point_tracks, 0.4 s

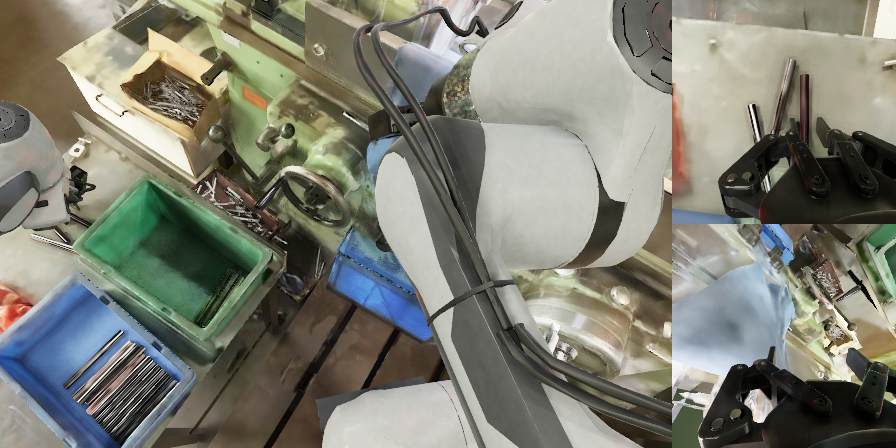R 98 -122 562, -21 -6 97, -97 15 -20, 88. L -524 -22 870, -29 31 91, 44 -80 41, 30. Camera 848, 11 -41 -90
0: (460.4, 109.5, 0.445)
1: (453.1, 122.7, 0.572)
2: (373.6, 132.0, 0.551)
10: (49.8, 189.1, 0.761)
11: (76.6, 202.6, 0.880)
12: (58.9, 222.8, 0.859)

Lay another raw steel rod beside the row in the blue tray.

0: (460.4, 109.6, 0.445)
1: (453.2, 122.7, 0.572)
2: (373.6, 132.0, 0.551)
10: (49.5, 190.7, 0.760)
11: (76.5, 204.0, 0.879)
12: (58.7, 224.3, 0.858)
